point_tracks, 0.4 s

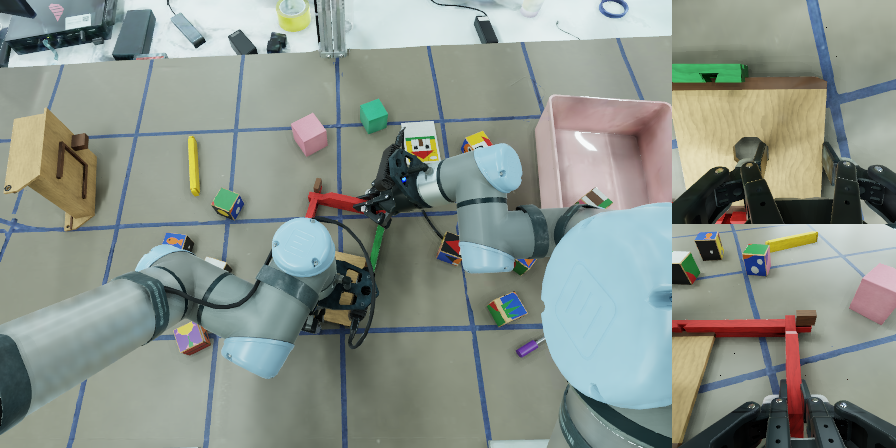R 52 -43 858, -65 14 74, 25 -89 38, 15. L -26 153 794, 5 41 91, -24 89 -39, 56. Camera 801, -4 -41 -91
0: (406.3, 192.0, 0.769)
1: (359.1, 210.8, 0.851)
2: (362.9, 196.0, 0.865)
10: (316.7, 286.9, 0.685)
11: (317.3, 323.4, 0.780)
12: (327.5, 285.1, 0.809)

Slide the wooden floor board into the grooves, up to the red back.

0: (406.3, 192.0, 0.768)
1: (359.9, 207.6, 0.854)
2: (362.1, 199.2, 0.862)
10: (321.2, 273.4, 0.694)
11: (323.9, 300.8, 0.797)
12: (328.6, 283.3, 0.810)
